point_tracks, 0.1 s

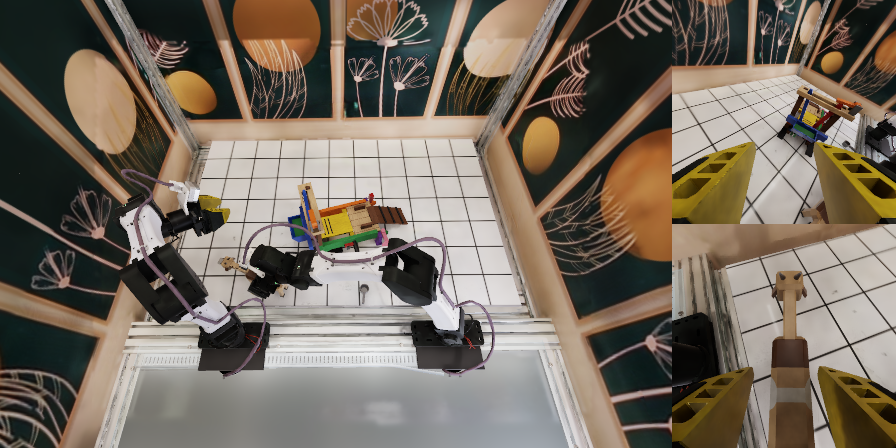R -223 150 907, -64 17 75, 34 -81 48, 62. L -312 -47 851, 78 -36 50, 62 47 -63, 54. Camera 951, -1 -51 -86
0: (280.0, 273.4, 0.817)
1: (252.5, 288.4, 0.887)
2: (265.4, 263.4, 0.926)
10: (175.4, 222.7, 0.791)
11: (226.9, 213.0, 0.828)
12: (216.2, 201.0, 0.874)

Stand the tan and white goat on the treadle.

0: (278.9, 272.1, 0.828)
1: (251.7, 287.2, 0.898)
2: (264.6, 262.3, 0.937)
10: (175.5, 222.8, 0.790)
11: (226.9, 213.0, 0.828)
12: (216.3, 201.2, 0.874)
